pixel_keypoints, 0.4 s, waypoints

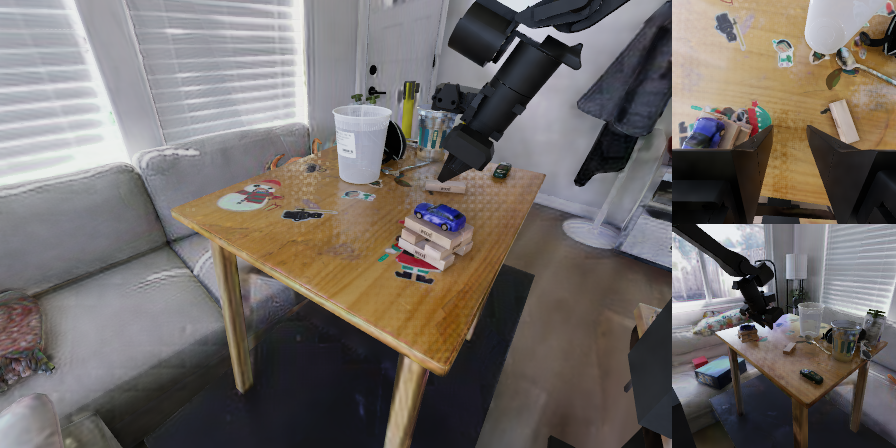R 181 -85 501, -36 65 66, 49 -47 73, 38. Camera 264, 0 -86 -52

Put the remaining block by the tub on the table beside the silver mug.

R671338739626428681622411683
